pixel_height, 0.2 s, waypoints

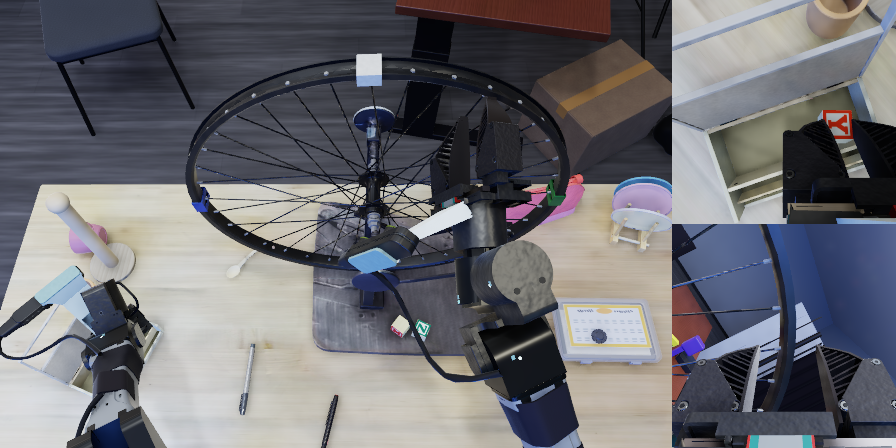R 141 491 404, -2 -30 95, 34 -90 -28, 56. L -466 1053 344, -44 82 36, 66 2 75, 28. Camera 1117, -2 88 48, 100 3 0

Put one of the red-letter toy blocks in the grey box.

R471117626500500500499 L118328055502501500498
